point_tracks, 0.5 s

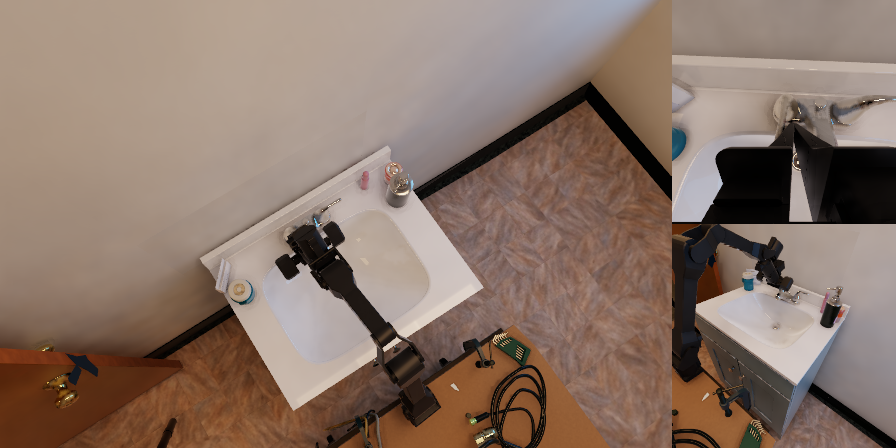R -92 49 1443, -38 -29 88, 81 -57 16, 0. Camera 1475, 0 -27 -96
0: (317.6, 257.4, 1.338)
1: (298.9, 244.2, 1.442)
2: (305.0, 240.0, 1.445)

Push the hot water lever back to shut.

0: (307.0, 261.1, 1.338)
1: (288.1, 248.9, 1.441)
2: (293.9, 244.3, 1.445)
